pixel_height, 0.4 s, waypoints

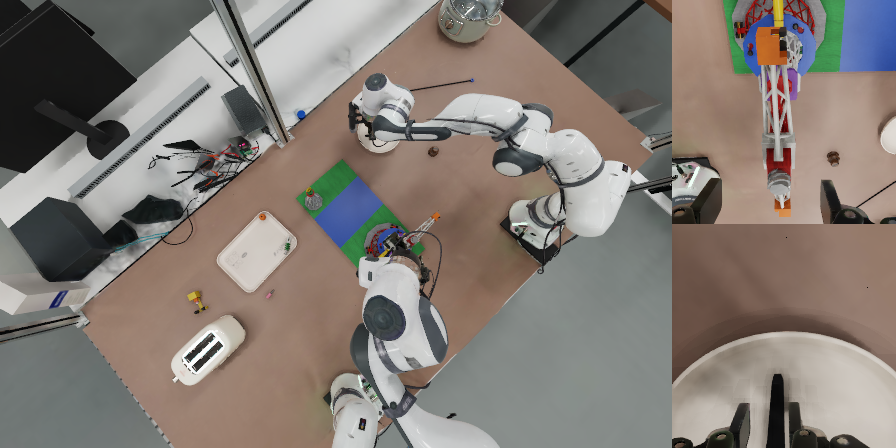R 155 1148 567, 9 100 -2, -3 2 100, 27. L 199 741 37, 36 87 35, -67 -2 74, 65. Camera 1181, 0 99 14, 100 0 0

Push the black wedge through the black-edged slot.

R371134022502500502499 L410248439499500501500
